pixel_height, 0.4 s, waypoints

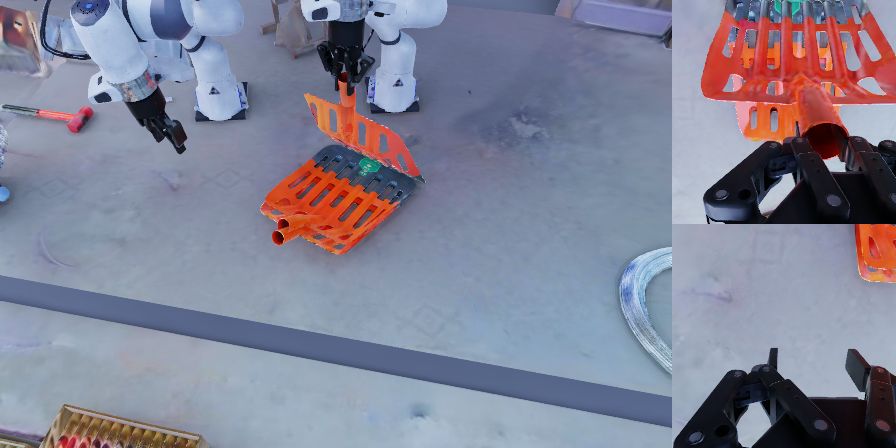R -378 707 806, 9 99 13, 82 0 -57, 66. L 23 611 891, -1 100 -2, 83 -1 -56, 29. Camera 1011, 0 78 63, 100 0 0

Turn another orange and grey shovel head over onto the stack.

R171144303500500500501 L311158277504500500472
